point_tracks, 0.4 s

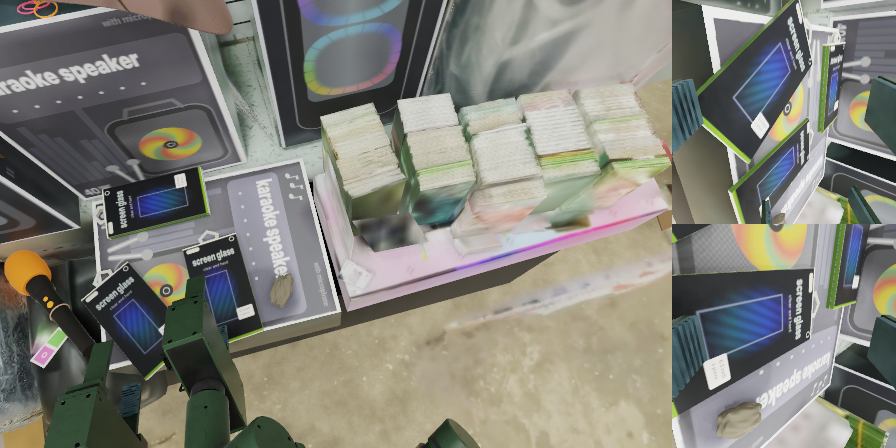R -178 120 639, -24 -43 87, -21 -85 -48, 86. L -288 197 608, -24 -56 79, -13 -79 -60, 86. Base. Camera 713, 0 -35 -94
0: (207.9, 371.4, 0.535)
1: (220.6, 338.0, 0.665)
2: (194.4, 279.9, 0.614)
10: (102.8, 461.4, 0.512)
11: (100.1, 348.1, 0.576)
12: (133.6, 396.0, 0.639)
base: (0.000, 0.000, 0.000)

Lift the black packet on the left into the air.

0: (207.7, 371.5, 0.535)
1: (220.4, 338.0, 0.664)
2: (194.2, 279.9, 0.614)
10: (128.6, 506.5, 0.518)
11: (122.2, 387.2, 0.571)
12: (153.8, 425.1, 0.642)
